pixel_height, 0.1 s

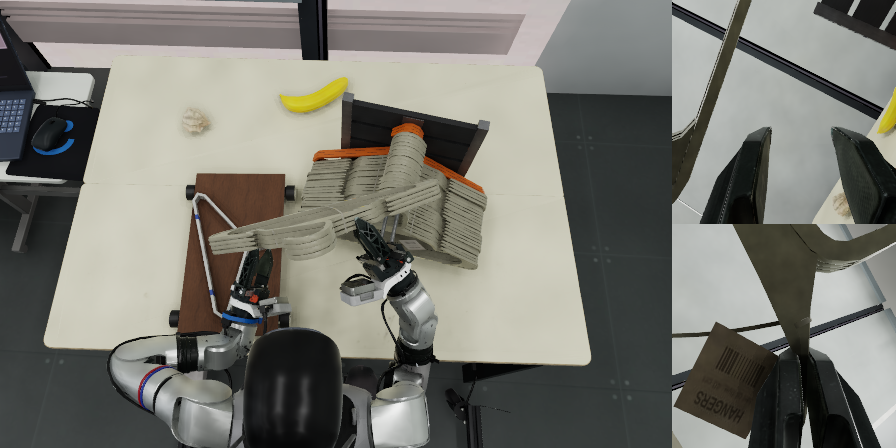R 36 705 287, -56 -57 60, 39 -82 -42, 4. L -135 886 300, 28 -35 89, 45 87 20, 35. Camera 1102, 0 93 38, 100 0 0

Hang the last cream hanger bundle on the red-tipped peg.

R396258403509499517496 L251255214501500500501
